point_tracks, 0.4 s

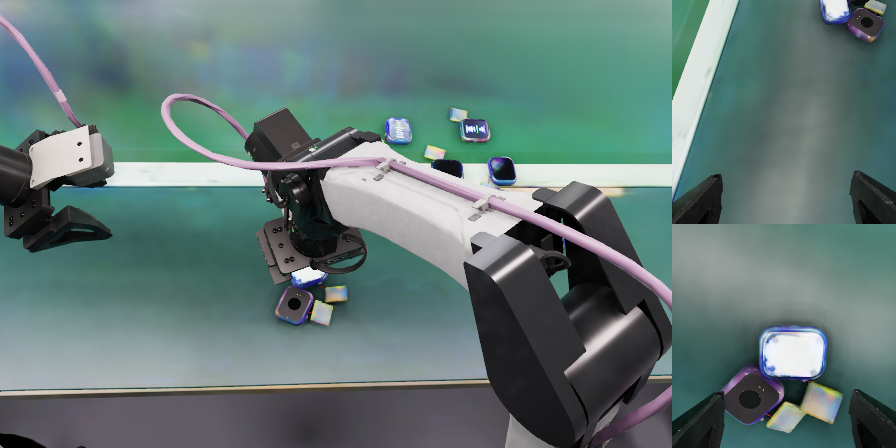R -37 45 718, -13 37 92, 92 -31 26, 65. L -277 -21 645, 53 26 80, 28 84 -46, 67. Camera 715, 6 -50 -86
0: (316.9, 224.1, 0.608)
1: (276.4, 269.5, 0.707)
2: (337.6, 248.2, 0.729)
10: (-10.8, 171.2, 0.549)
11: (99.8, 238.4, 0.625)
12: (93.6, 175.6, 0.665)

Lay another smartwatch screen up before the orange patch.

0: (319.7, 225.1, 0.605)
1: (278.9, 269.4, 0.706)
2: (341.6, 248.6, 0.726)
10: (-10.6, 171.1, 0.549)
11: (99.7, 238.6, 0.625)
12: (93.6, 175.5, 0.665)
